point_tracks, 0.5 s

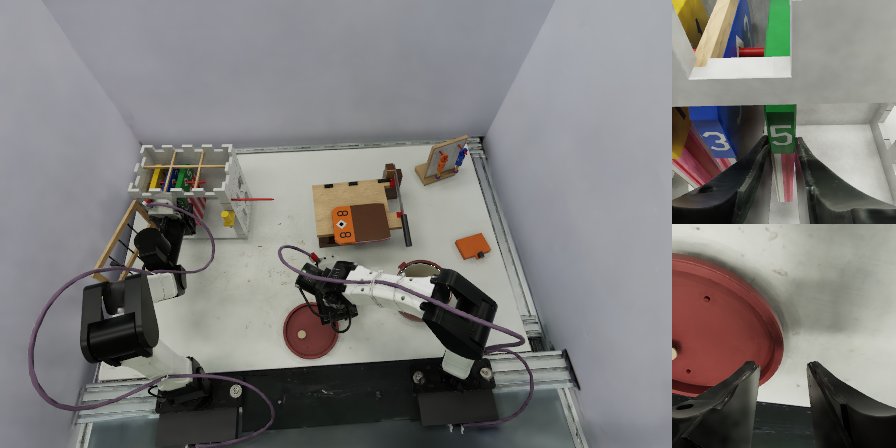R 3 240 951, -4 34 94, 97 -22 12, 34. L -405 -49 991, 0 -86 51, 100 0 0, 14. Camera 995, -1 -49 -87
0: (339.7, 311.5, 0.839)
1: (327.3, 319.6, 0.948)
2: (347.3, 314.4, 0.955)
10: (175.9, 245.4, 0.930)
11: (192.0, 205.8, 0.991)
12: (179.4, 205.8, 0.991)

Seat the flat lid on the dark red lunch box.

0: (338.1, 312.9, 0.850)
1: (325.2, 319.8, 0.960)
2: (345.0, 314.9, 0.967)
10: (175.8, 245.4, 0.930)
11: (189.3, 205.8, 0.991)
12: (181.9, 205.8, 0.991)
